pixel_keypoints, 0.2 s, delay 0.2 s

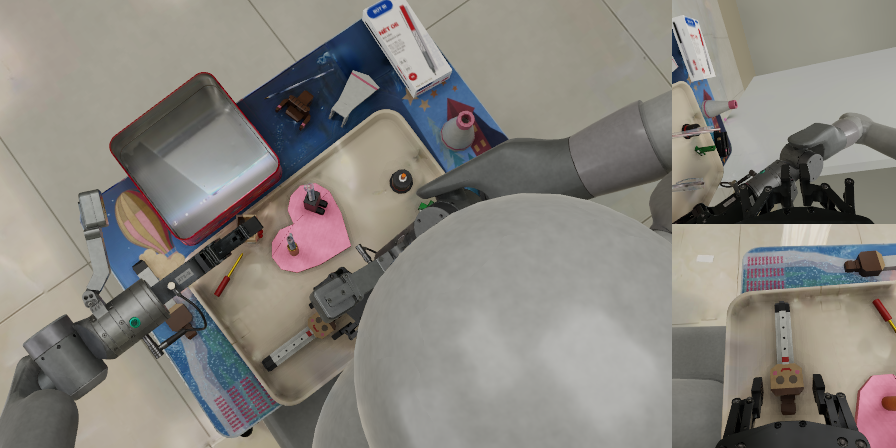R -7 128 1177, -57 52 63, -59 -80 12, 47. L -101 4 993, 79 -59 18, 17 -7 -98, 9. Camera 1241, 0 -16 -99

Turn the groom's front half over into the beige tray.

R547575500510666500481605500 L323575492407483488408488485
